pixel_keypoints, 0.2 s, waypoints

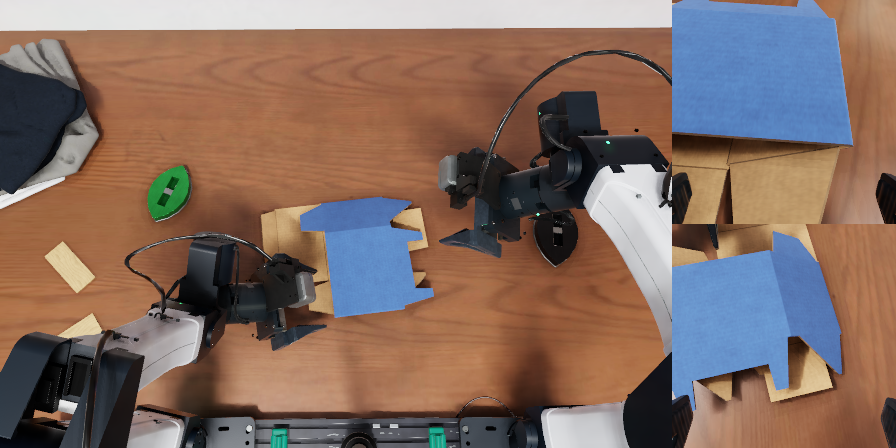R 163 -20 685, -66 15 74, 13 -94 31, 92. L -34 118 755, 86 3 52, 19 91 -37, 86. Camera 795, 0 -34 -94

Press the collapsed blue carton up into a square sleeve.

R685427514604516493598409490 L409610497488658490481561486
